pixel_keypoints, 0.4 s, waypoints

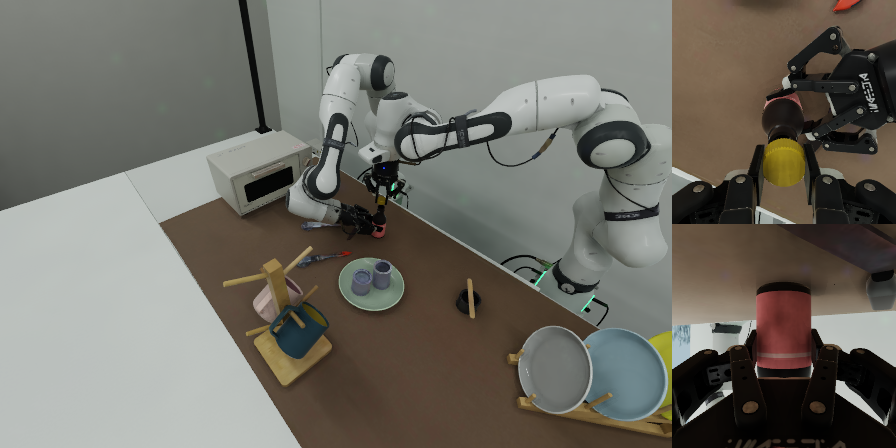R 154 3 1109, 91 25 33, -9 -65 75, 50. L 156 -82 1035, 0 75 66, -95 -22 24, 31. Camera 787, 0 -75 -66

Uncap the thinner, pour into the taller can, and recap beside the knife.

R513488500543505514541497487 L549425510543468506549469513
